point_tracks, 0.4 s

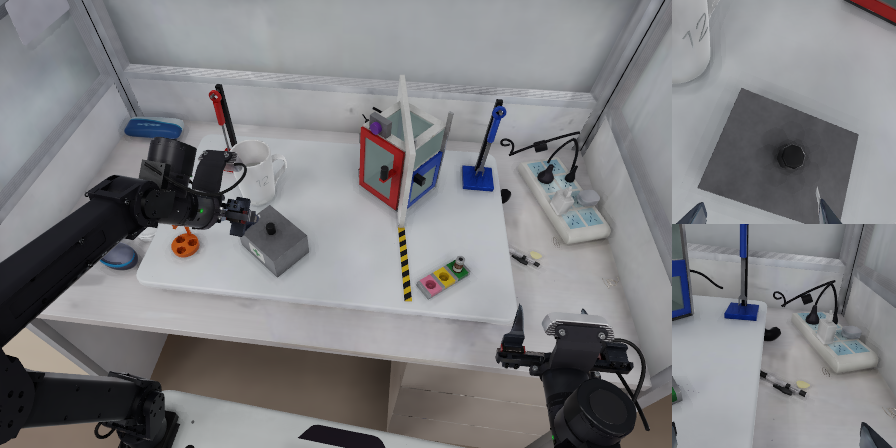R 330 139 657, 17 -71 68, 98 5 -19, 88. L -168 -13 761, 45 8 89, 88 15 -45, 53. Camera 710, -2 -62 -78
0: (567.4, 392.4, 0.575)
1: (514.4, 312.3, 0.667)
2: (590.5, 318.5, 0.646)
10: (190.4, 209.1, 0.654)
11: (257.6, 219.8, 0.744)
12: (225.5, 213.9, 0.777)

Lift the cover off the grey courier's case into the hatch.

0: (567.5, 392.4, 0.575)
1: (514.5, 312.3, 0.667)
2: (590.6, 318.5, 0.646)
10: (198.7, 209.3, 0.658)
11: (264.2, 226.2, 0.746)
12: (235.6, 208.9, 0.780)
